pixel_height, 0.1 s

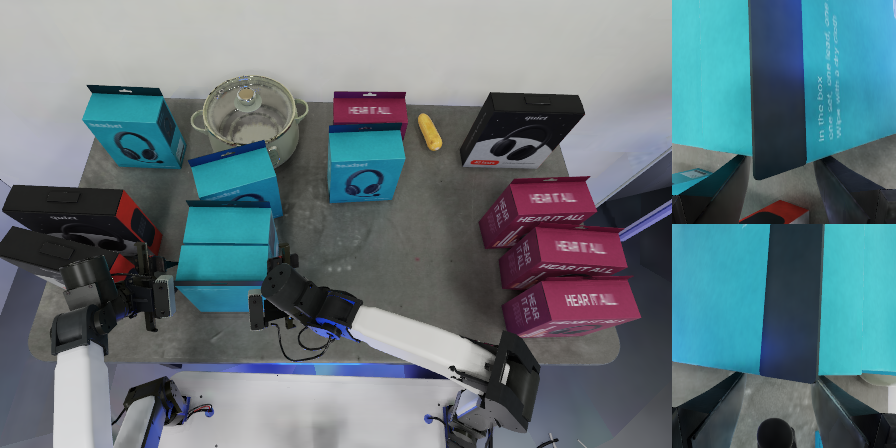R -97 766 262, -46 68 56, -3 -65 76, 41. L -287 761 259, 36 71 60, 1 65 -76, 40. Camera 945, 3 90 44, 100 -4 0

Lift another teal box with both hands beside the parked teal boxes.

R260279178500493511499 L188277175503510488499
